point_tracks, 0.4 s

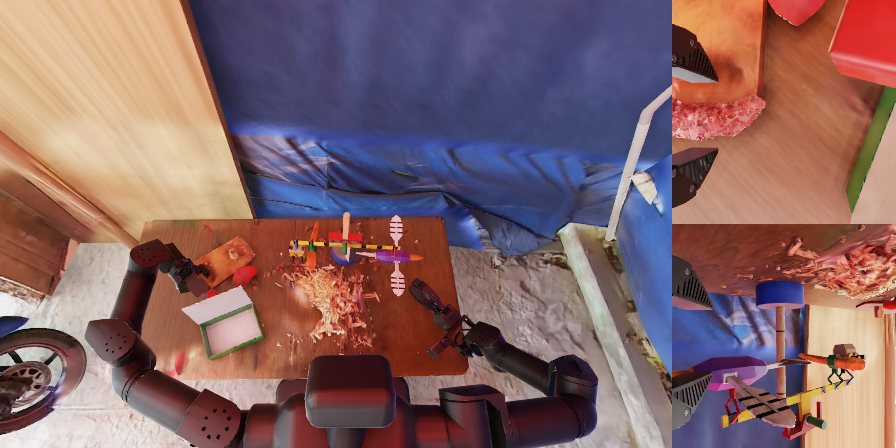R 264 206 1179, -66 -67 33, 0 -45 -89, 61. L -504 208 1262, -8 34 94, -74 61 -29, 63. Camera 1268, -1 -44 -90
0: (440.6, 311.2, 1.139)
1: (411.3, 287.9, 1.215)
2: (416.1, 281.0, 1.143)
10: (186.5, 274.5, 1.149)
11: (187.5, 289.0, 1.250)
12: (206.8, 273.9, 1.273)

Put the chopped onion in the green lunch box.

0: (440.6, 311.2, 1.139)
1: (411.3, 287.9, 1.216)
2: (416.2, 280.9, 1.143)
10: (187.8, 275.6, 1.162)
11: (188.5, 290.1, 1.262)
12: (207.9, 275.0, 1.286)
